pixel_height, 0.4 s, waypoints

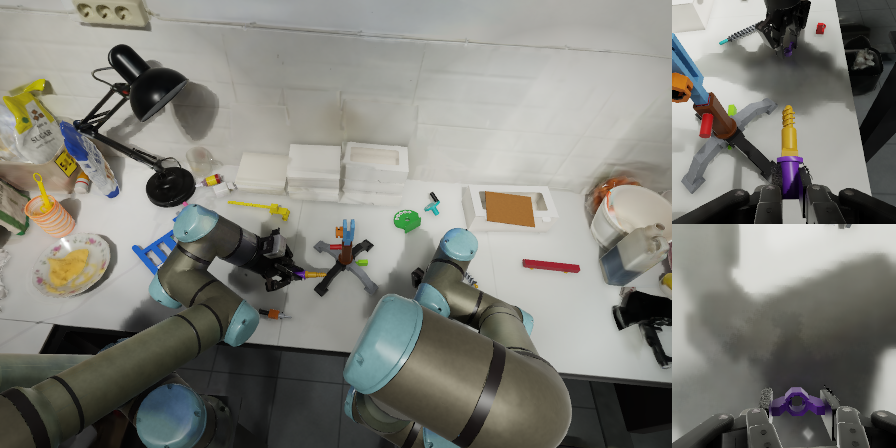R 268 1019 431, -1 100 1, 65 1 -76, 42. L -81 867 435, 58 81 7, -4 11 -99, 15. Camera 1053, 1 83 56, 100 -2 0

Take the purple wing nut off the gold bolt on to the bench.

R426302030500500500460 L296274186500500500485
